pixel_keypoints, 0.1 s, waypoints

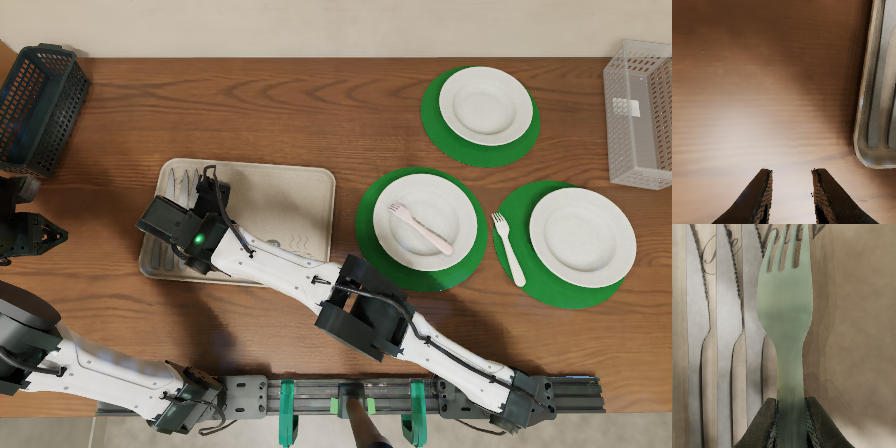R -270 -1 787, -34 -18 92, 90 22 37, 14. L -494 22 691, 24 5 97, 97 -9 -23, 22. Camera 785, 1 -33 -95

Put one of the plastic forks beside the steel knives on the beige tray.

R368521512359500511373505508 L149516500231518501214520499
